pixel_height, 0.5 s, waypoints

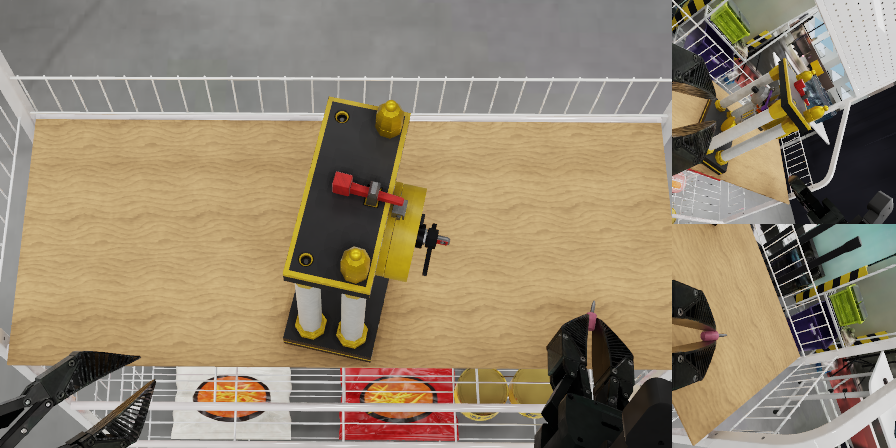R 230 936 251, 16 51 85, 92 22 -31, 8. L -162 838 186, 76 20 62, 50 43 -75, 21. Camera 1025, 0 94 35, 100 0 0

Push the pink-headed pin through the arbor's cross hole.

R529320123513502565494 L133378186500500500501
